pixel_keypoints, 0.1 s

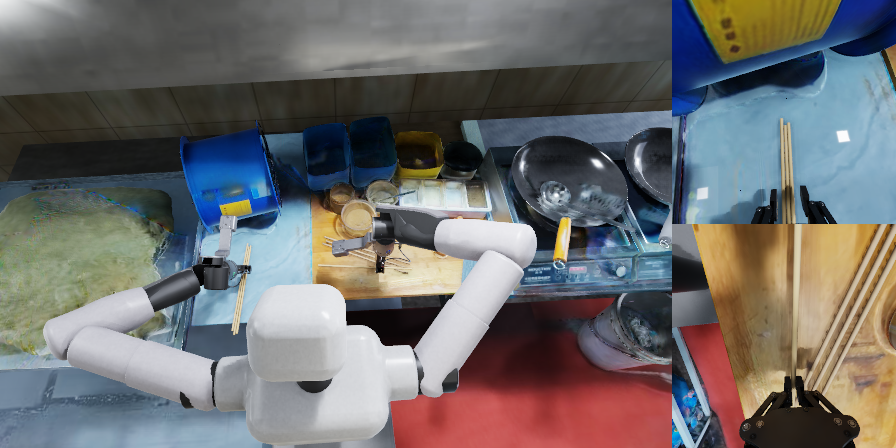R 133 135 1256, 3 49 87, 5 -87 48, 5. L -298 140 1264, 4 9 100, 100 2 -4, 29. Camera 1193, -2 -50 -87

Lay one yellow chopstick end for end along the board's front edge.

R547543498544571500543564496 L395568500413567500399566500
